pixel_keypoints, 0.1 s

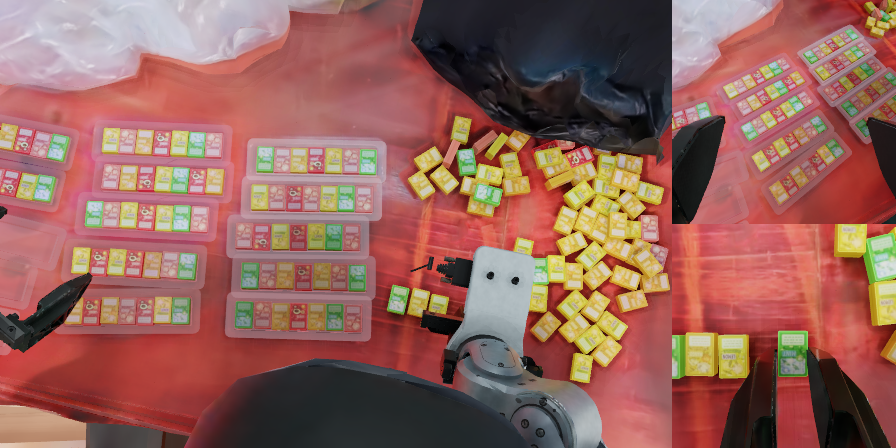R 130 88 778, 10 -24 97, 97 22 -4, 14. L -225 20 629, 51 -47 71, 79 58 -19, 82. Camera 799, 0 -22 -98

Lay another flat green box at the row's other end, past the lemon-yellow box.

R649726509625644508654654508 L103676500253600500156482500
